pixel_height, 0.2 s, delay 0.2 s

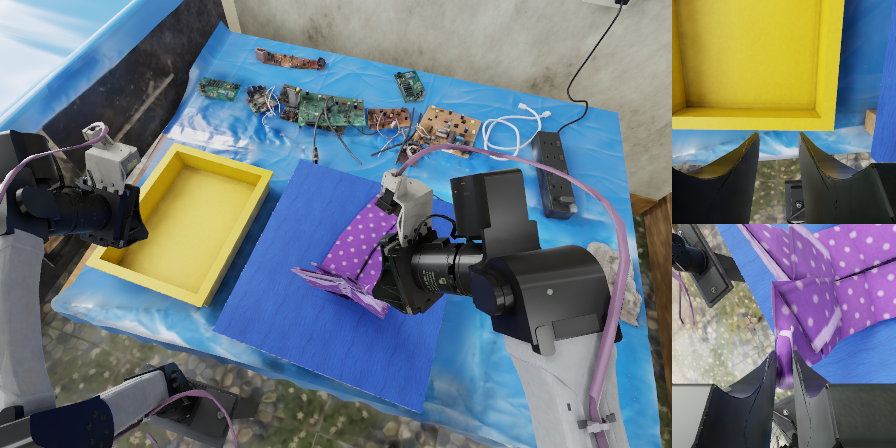R 63 481 156, -63 71 32, 71 36 60, 12. L -354 552 286, 19 83 53, 95 -1 -32, 29. Camera 814, 0 88 47, 100 0 0

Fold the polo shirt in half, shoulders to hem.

R403257341505490505488 L135229261500500500501
